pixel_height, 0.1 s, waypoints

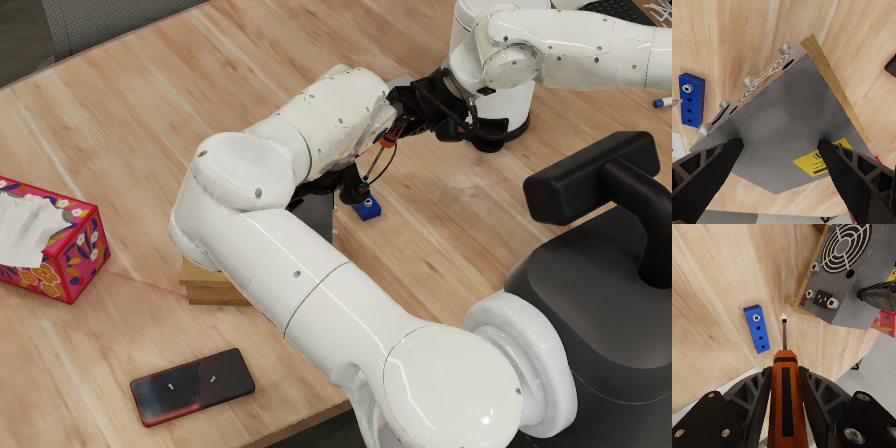R 97 877 1055, -56 80 22, -82 -48 -32, 24. L -50 908 928, -30 92 24, -64 -1 -77, 75. Camera 1072, 0 72 70, 100 -1 0

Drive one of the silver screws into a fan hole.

R403143189489509512476 L299200165500500500499
